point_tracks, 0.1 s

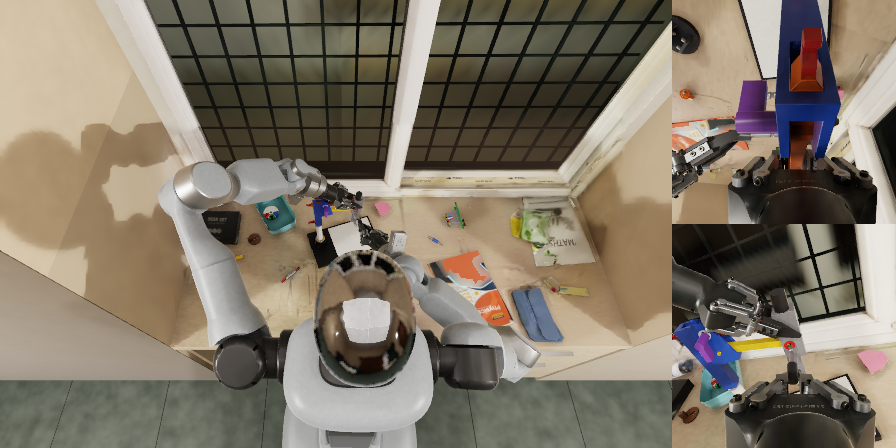R 84 3 1257, -34 -44 83, 92 1 38, 13. L 77 -67 1282, 71 23 67, -20 -84 50, 25. Camera 1309, -2 -50 -86
0: (376.8, 242.5, 1.157)
1: (357.0, 224.9, 1.250)
2: (365.8, 225.0, 1.263)
10: (333.6, 194.0, 1.202)
11: (357.3, 198.7, 1.293)
12: (360.3, 209.6, 1.270)

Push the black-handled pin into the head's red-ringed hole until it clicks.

0: (376.6, 241.0, 1.159)
1: (358.4, 224.2, 1.256)
2: (363.8, 224.3, 1.263)
10: (333.6, 194.0, 1.202)
11: (358.1, 201.7, 1.287)
12: (359.5, 206.5, 1.277)
